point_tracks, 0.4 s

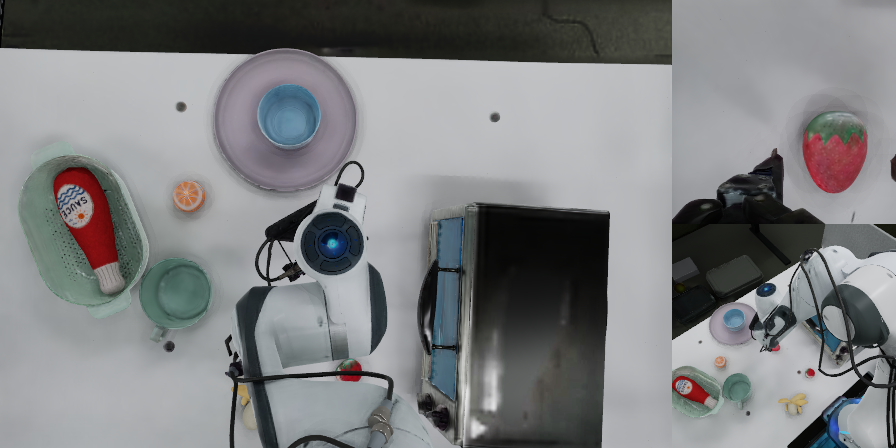R -22 52 1001, -4 5 100, 87 -49 6, 68. Camera 1061, 3 -5 -100
0: (325.0, 253.2, 0.882)
1: (302.3, 265.5, 0.999)
2: (345.5, 241.0, 1.004)

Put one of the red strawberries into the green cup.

0: (325.3, 252.0, 0.914)
1: (303.7, 263.8, 1.032)
2: (345.4, 240.3, 1.036)
